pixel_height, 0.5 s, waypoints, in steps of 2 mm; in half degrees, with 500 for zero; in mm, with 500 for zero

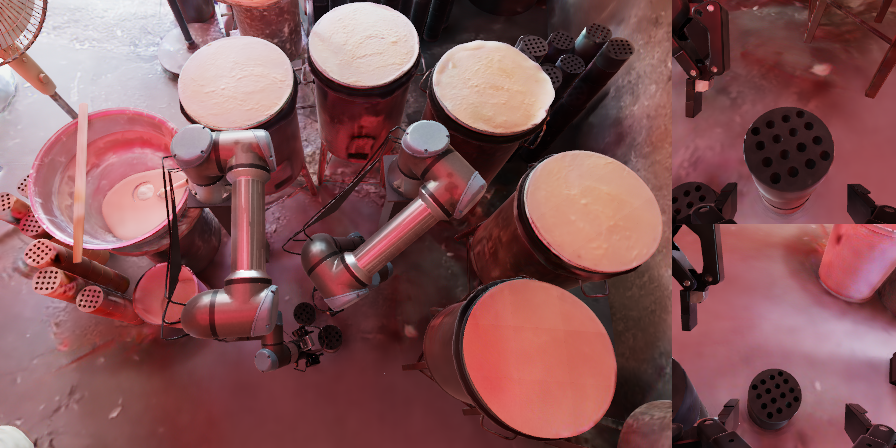R -67 1580 285, -61 78 -11, -37 -16 92, 88. L -76 1583 121, 50 83 24, 43 0 -90, 87. Camera 1834, 0 93 37, 100 0 0

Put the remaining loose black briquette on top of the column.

R316308050493502469500 L317343125500500500501
